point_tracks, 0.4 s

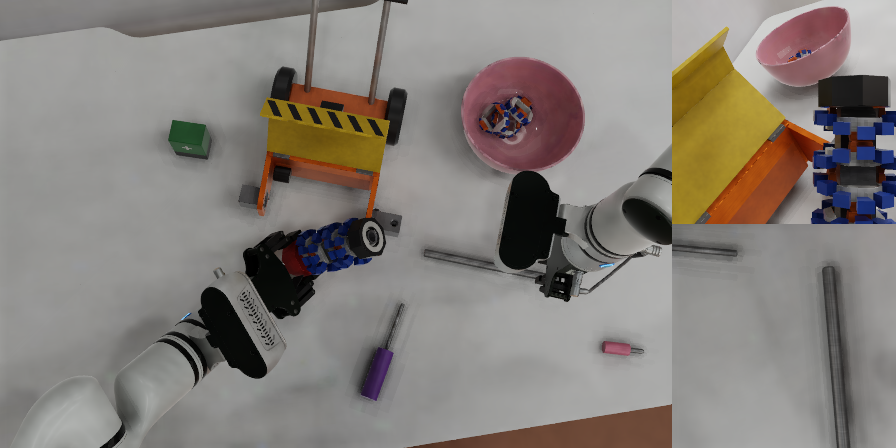R 250 54 948, -5 25 97, 21 -94 25, 19. L -43 40 931, 52 -44 73, 45 87 21, 44. Camera 975, 0 -25 -97
0: (583.5, 247.8, 0.832)
1: (545.3, 285.6, 0.943)
2: (550.2, 254.2, 0.953)
10: (235.9, 312.8, 0.843)
11: (311.6, 282.0, 0.938)
12: (286.2, 234.7, 0.924)

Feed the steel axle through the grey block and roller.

0: (587.7, 249.9, 0.834)
1: (549.8, 286.8, 0.946)
2: (554.4, 256.1, 0.955)
10: (232.5, 288.5, 0.827)
11: (287.5, 243.6, 0.927)
12: (282.7, 227.7, 0.920)
